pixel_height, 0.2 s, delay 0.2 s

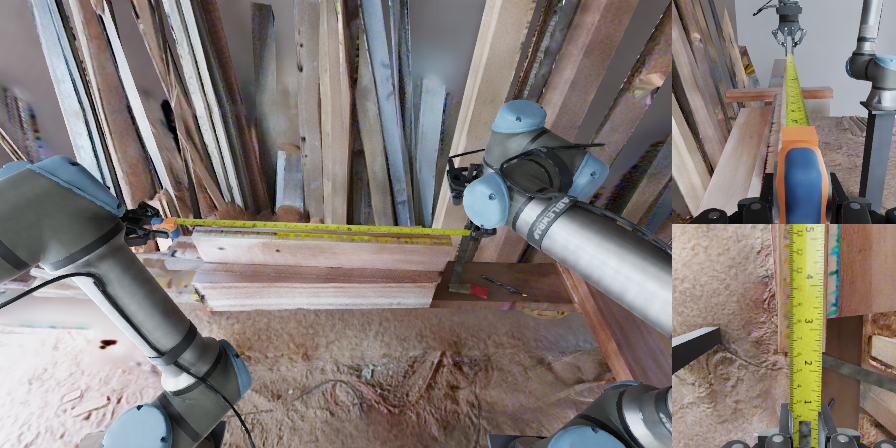R 323 636 518, 2 100 0, 6 0 100, 19. L -429 680 568, 98 16 -6, -6 0 -100, 35. Camera 994, 0 76 65, 100 0 0

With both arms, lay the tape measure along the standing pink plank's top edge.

R471237346500500500482 L169232300500500500465
